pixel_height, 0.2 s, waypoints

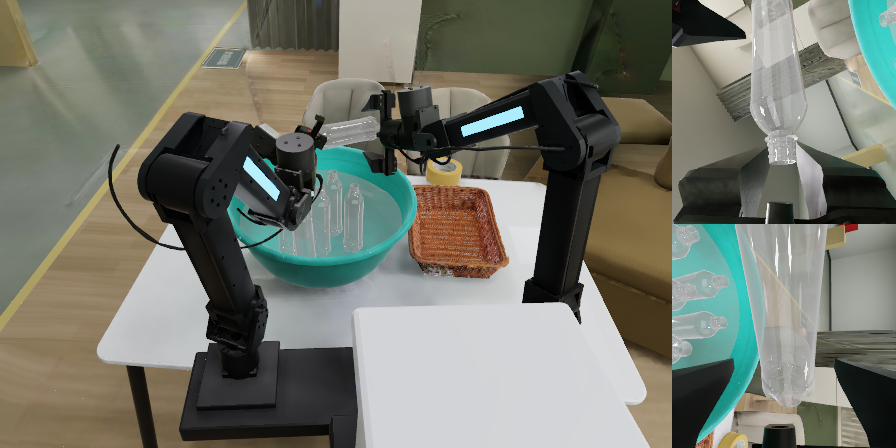R 70 475 928, -51 37 78, -5 -92 39, 86. L -55 443 846, 2 -4 100, -44 90 4, 22. Camera 847, 1 62 79, 100 -1 0

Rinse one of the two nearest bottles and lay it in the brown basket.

R361130365502502498500 L306135404500500500478
